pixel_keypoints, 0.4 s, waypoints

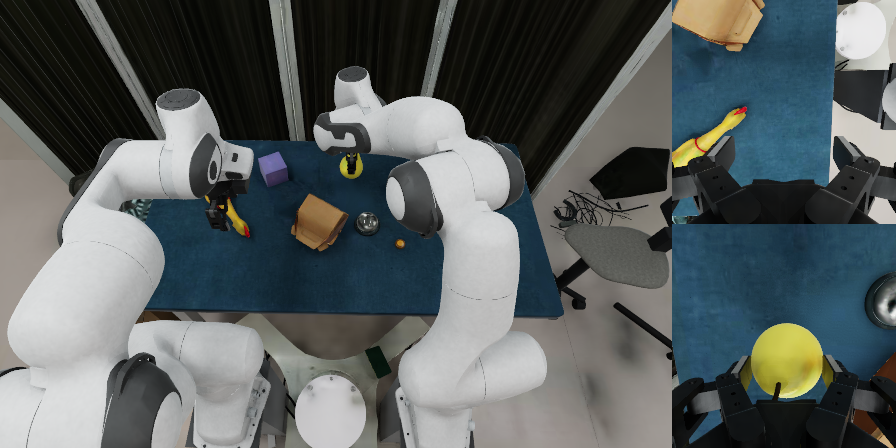R 47 -189 1237, 3 49 87, -2 87 -49, 62. L -246 -29 938, 3 53 85, -4 85 -53, 85. Camera 1090, -1 -51 -86

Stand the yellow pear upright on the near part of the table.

R526385436524418433524435447 L380430506391508505399451505
